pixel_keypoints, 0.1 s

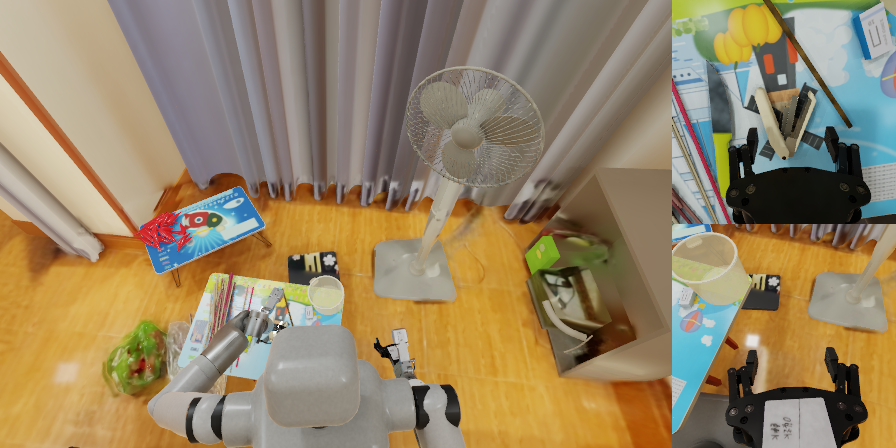R 181 396 1293, -17 -36 92, 98 -17 12, 70. L -231 388 1437, 9 27 96, 96 24 -16, 69. Camera 1482, 1 -55 -84

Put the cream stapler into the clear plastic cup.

L431653505452659504427648505
